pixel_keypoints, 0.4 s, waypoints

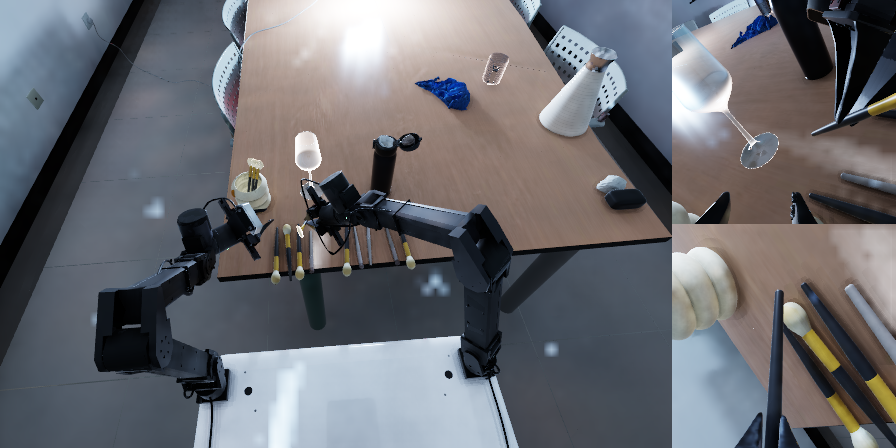R -72 -9 932, -60 12 79, 48 85 24, 7. L -180 -18 895, 72 -43 55, 52 85 -1, 30. Camera 881, -2 -57 -82

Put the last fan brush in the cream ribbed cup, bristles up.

R505478491474479489477488488 L401533506451519486442488474
